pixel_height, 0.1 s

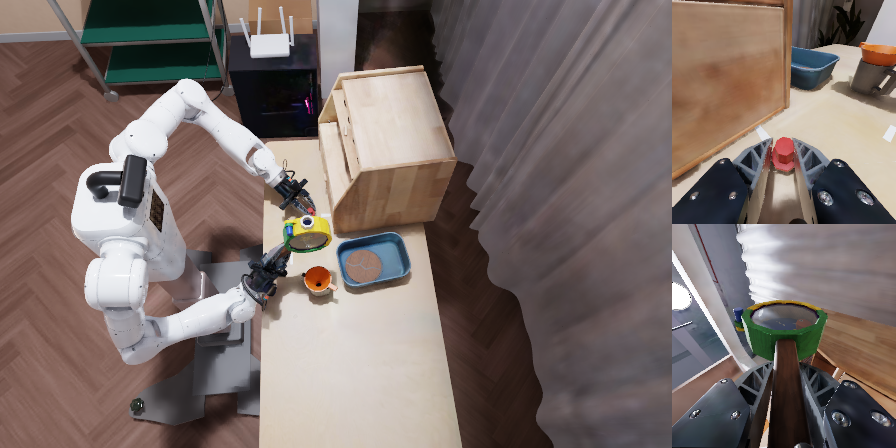R -150 1220 550, 60 -61 52, 66 74 10, 24. L -84 1392 777, 69 53 -49, -58 0 -81, 21. Camera 1431, 1 89 46, 100 -1 0

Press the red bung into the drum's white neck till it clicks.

R284248211500500500476 L310211041500500500479
